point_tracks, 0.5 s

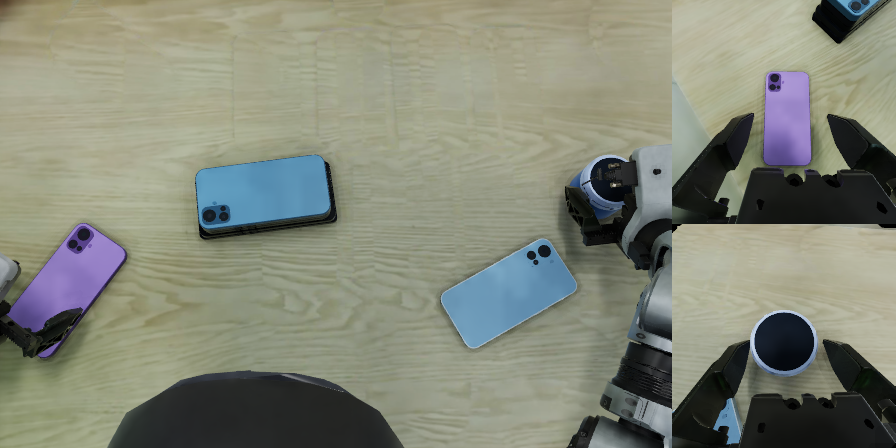R 304 -38 705, -7 -51 86, 100 -8 4, 82. L -303 70 656, 36 -29 89, 82 54 -16, 82. Camera 705, 0 -26 -97
0: (666.1, 248.4, 0.602)
1: (565.0, 193.3, 0.703)
2: (655.1, 185.9, 0.707)
10: (-65.3, 344.9, 0.550)
11: (79.2, 319.6, 0.648)
12: (4.9, 264.1, 0.664)

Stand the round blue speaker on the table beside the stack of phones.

0: (663.6, 247.4, 0.603)
1: (579.2, 191.2, 0.705)
2: (635.7, 186.4, 0.707)
10: (-65.4, 345.2, 0.550)
11: (79.2, 319.8, 0.648)
12: (4.9, 264.3, 0.664)
